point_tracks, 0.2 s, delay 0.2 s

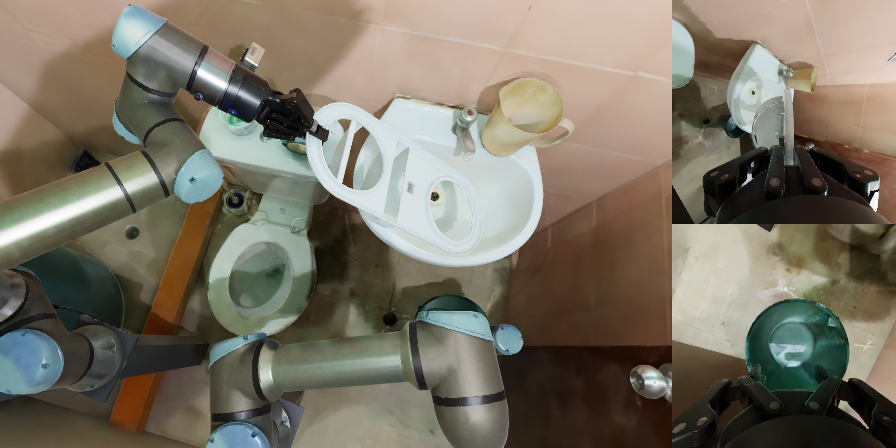R 437 395 1244, -2 31 95, -17 -94 30, 87. L -29 -156 650, 83 35 43, 52 -22 -83, 11. Camera 1660, 0 -31 -95
0: (479.5, 340.8, 1.130)
1: (470.2, 357.9, 1.227)
2: (461.4, 324.9, 1.260)
10: (256.4, 101.7, 0.598)
11: (323.8, 131.7, 0.637)
12: (315.2, 139.1, 0.663)

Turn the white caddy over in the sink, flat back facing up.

10: (278.9, 132.1, 0.713)
11: (338.1, 150.2, 0.736)
12: (334.5, 155.4, 0.753)
